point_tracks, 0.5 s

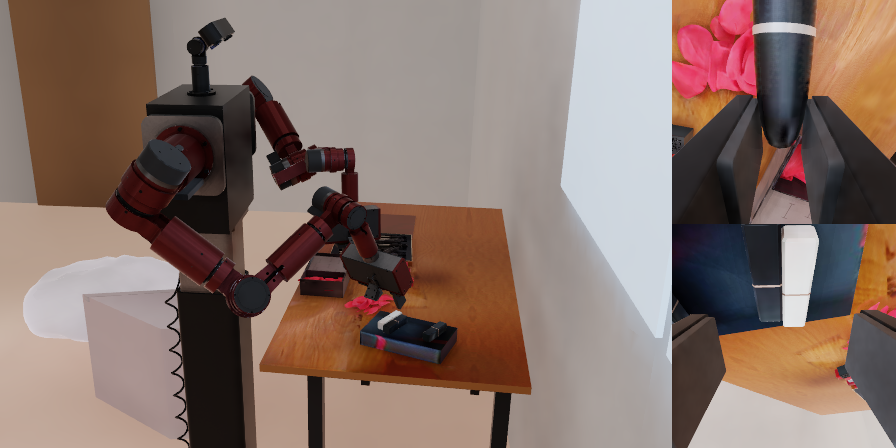R 123 171 1709, 31 68 66, -78 -22 59, 55. L 39 101 1916, 2 96 26, -97 8 -23, 18. Camera 867, 0 -94 -34
0: (374.3, 264.2, 1.630)
1: (402.0, 301.8, 1.687)
2: (375.4, 293.0, 1.731)
10: (350.4, 218.4, 1.885)
11: (344.1, 263.5, 1.912)
12: (357.9, 262.1, 1.921)

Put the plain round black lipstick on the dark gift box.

0: (374.1, 263.4, 1.640)
1: (400.8, 300.2, 1.701)
2: (373.1, 292.3, 1.742)
10: (350.2, 218.0, 1.884)
11: (346.5, 262.8, 1.913)
12: (355.2, 262.0, 1.918)
